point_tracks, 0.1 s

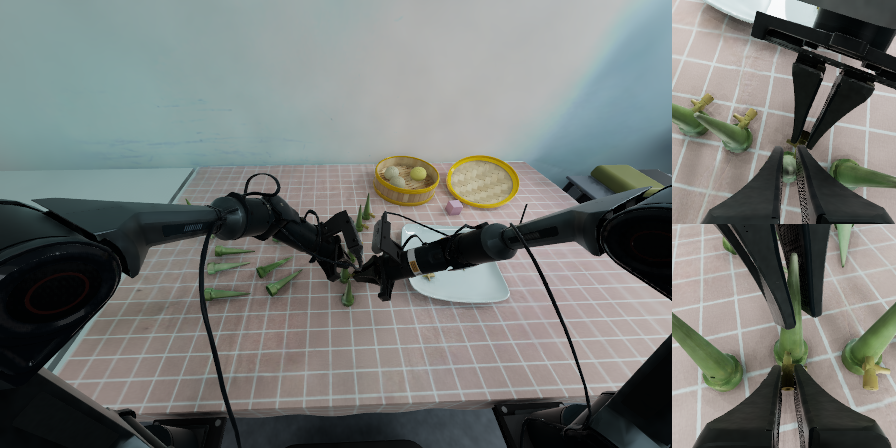R 57 123 548, -78 32 55, 20 -69 69, 7. L 22 85 524, 60 46 66, 20 71 -68, 9. Camera 515, 0 -69 -72
0: (406.2, 264.1, 0.483)
1: (358.6, 279.9, 0.539)
2: (360.1, 270.3, 0.558)
10: (310.8, 239.4, 0.446)
11: (347.1, 266.1, 0.515)
12: (344.2, 255.9, 0.534)

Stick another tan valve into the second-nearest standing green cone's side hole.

0: (405.9, 262.9, 0.485)
1: (358.7, 277.5, 0.543)
2: (359.8, 270.5, 0.557)
10: (310.8, 239.3, 0.446)
11: (346.6, 264.4, 0.518)
12: (344.6, 257.4, 0.531)
